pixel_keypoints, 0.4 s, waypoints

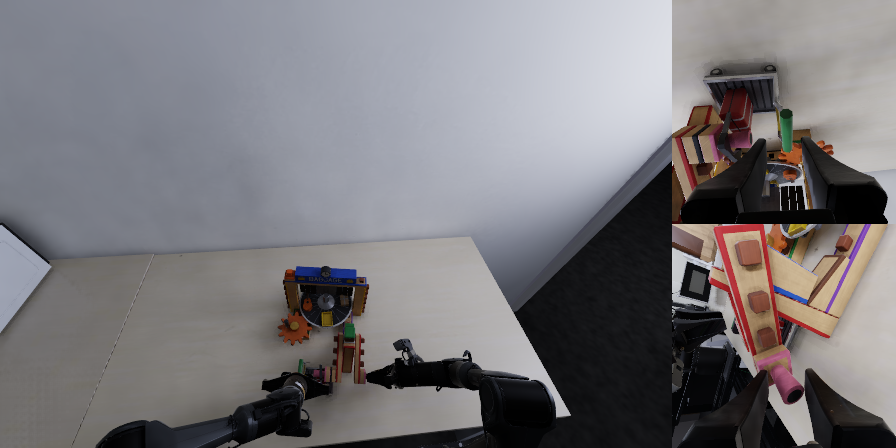R 106 430 802, -88 26 39, 46 29 84, 30. L -100 422 768, -1 26 97, -100 -8 1, 31. Camera 971, 2 -69 -72

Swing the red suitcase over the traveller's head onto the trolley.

R579722501533728496540723505 L457750502453728503475729502
